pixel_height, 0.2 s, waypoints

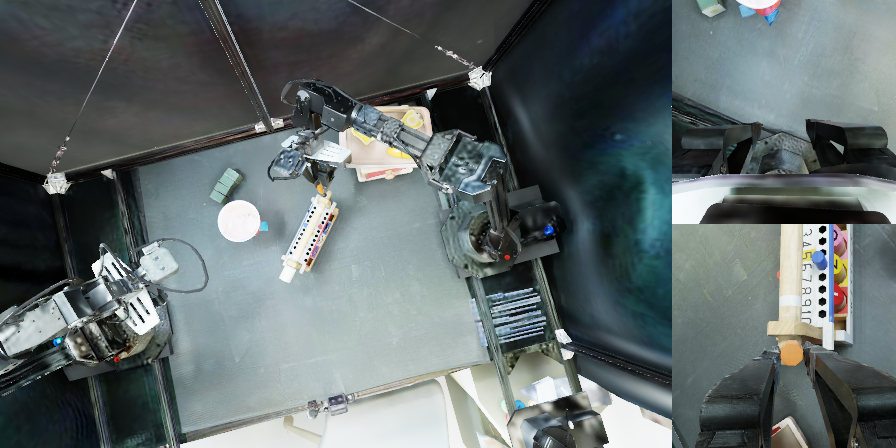R -31 825 160, 6 73 -68, -85 39 35, 12. L -359 749 -58, 8 99 7, 61 0 -79, 39. Camera 1002, 0 100 9, 100 0 0

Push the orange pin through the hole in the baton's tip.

R323189165499498497488 L155287253500500500501
